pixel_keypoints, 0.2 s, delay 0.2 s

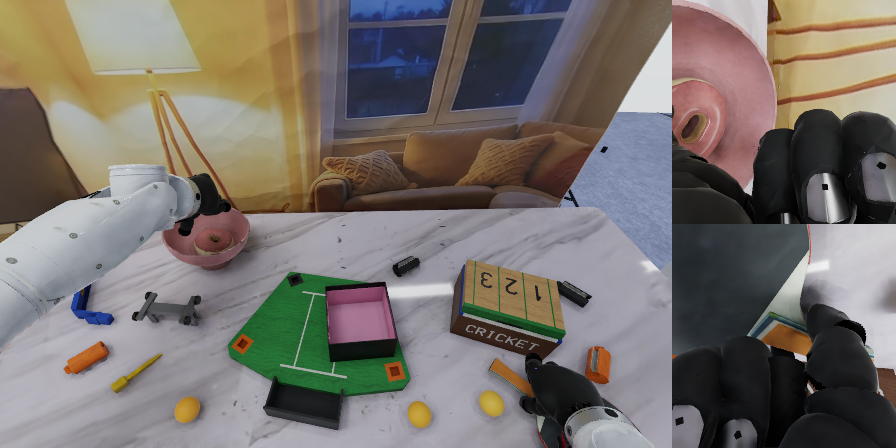R 350 300 549, -16 58 80, -70 50 -51, 25, tips -55 -111 191, -44 -146 200, -50 -116 104, -25 -109 113, -14 -106 107. L -327 -38 708, -55 33 77, 49 -61 62, 85, tips -53 87 213, -40 192 218, -23 116 122, -2 110 119, 11 106 111. Camera 619, -2 -72 -69

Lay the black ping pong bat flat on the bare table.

R747732500700728509687771490t493506501i492487505 L371442500377456503340497497t500500500i500500500
